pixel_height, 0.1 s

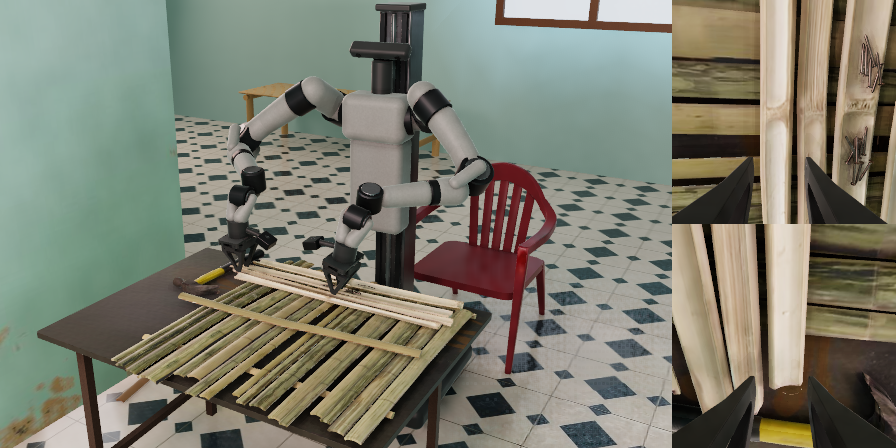R -252 770 1785, 4 100 6, -50 7 -86, 32. L 3 764 1635, -17 97 17, 50 -6 86, 32. Camera 831, 0 34 94, 100 0 0

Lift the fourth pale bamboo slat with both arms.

R242265061500500500501 L337287067500500500501
